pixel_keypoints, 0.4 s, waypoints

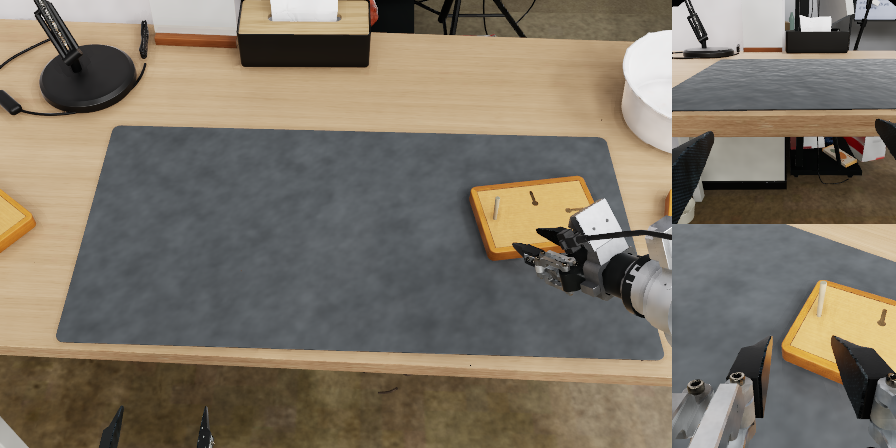R 249 20 934, -46 -25 85, 84 -44 32, 41. L -203 216 863, 4 -79 61, 100 -1 -8, 101. Camera 841, 0 -61 -79

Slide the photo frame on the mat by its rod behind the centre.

R755463536671479534698445535
